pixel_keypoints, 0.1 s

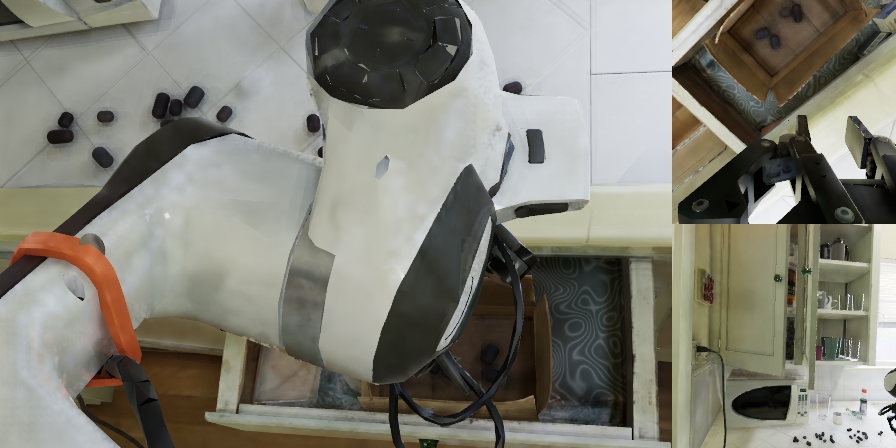R 103 13 658, 24 26 93, -68 -64 35, 33. Camera 711, -26 -30 -92

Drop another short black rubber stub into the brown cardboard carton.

R638259548669396537638331536
